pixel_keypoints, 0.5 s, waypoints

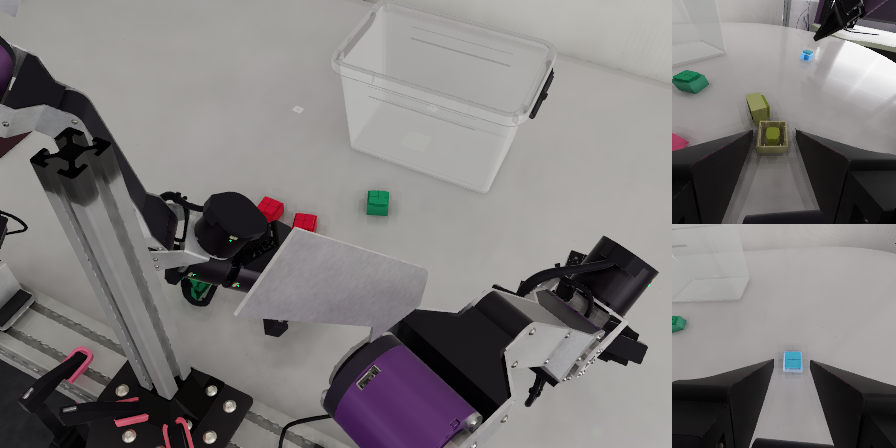R 270 109 776, 31 3 95, 89 35 -30, 45. L -20 87 862, 80 28 53, 17 75 -64, 52. Camera 735, 0 -64 -76

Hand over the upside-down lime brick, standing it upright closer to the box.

R728654498697617499754652497 L407563500490627502482566499
